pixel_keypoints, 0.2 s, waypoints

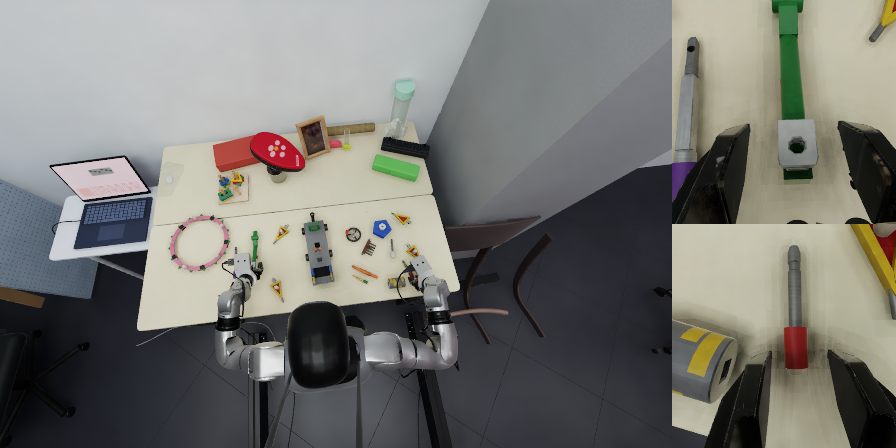R 279 188 970, -18 -5 98, 91 -39 14, 33. L -299 146 976, -7 -35 93, 99 -11 3, 51. Camera 994, -2 -38 -93

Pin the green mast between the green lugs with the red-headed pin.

R593591510571582509581575508 L410586507426557505410559505
